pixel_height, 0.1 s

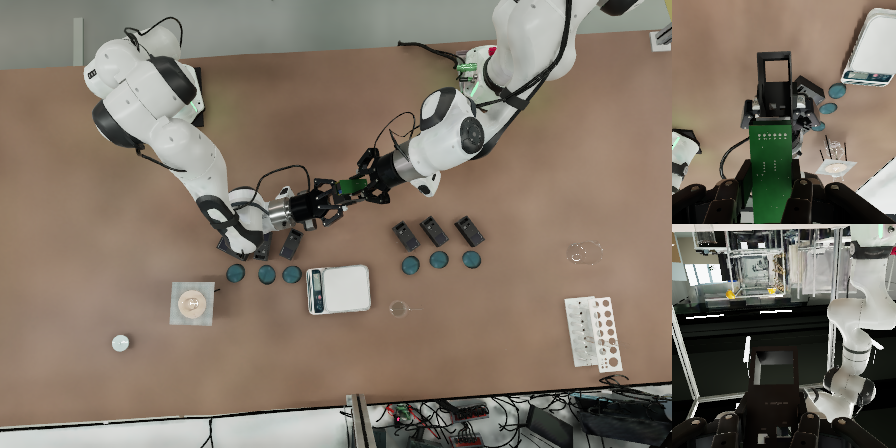R 43 1259 217, 93 -29 21, -22 -1 98, 41. L 54 1142 220, -60 79 -13, 21 0 -98, 35. Camera 1525, 0 99 11, 100 0 0

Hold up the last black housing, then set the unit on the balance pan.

R350194268500500501460 L356186384500500500465
